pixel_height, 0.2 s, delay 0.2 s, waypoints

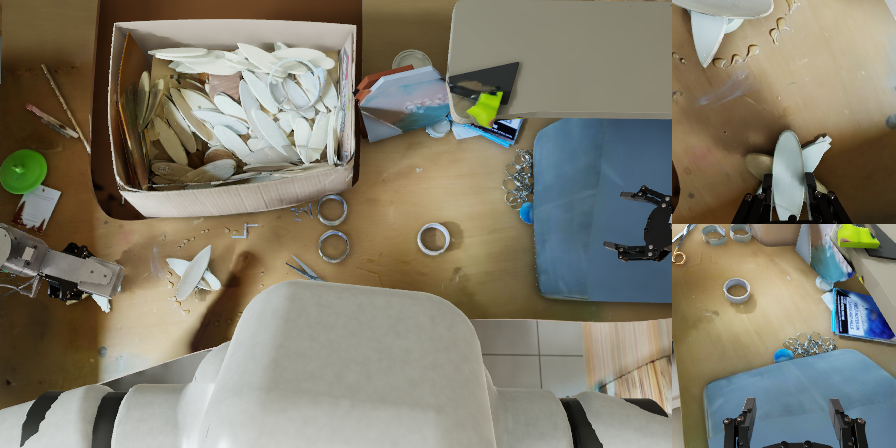R 416 869 227, -61 71 36, 34 -18 92, 69. L -402 999 163, 21 98 -6, -27 0 -96, 29. Camera 1021, 0 97 25, 100 0 0

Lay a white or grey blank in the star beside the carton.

R622221152500499499501 L088277047500500500471
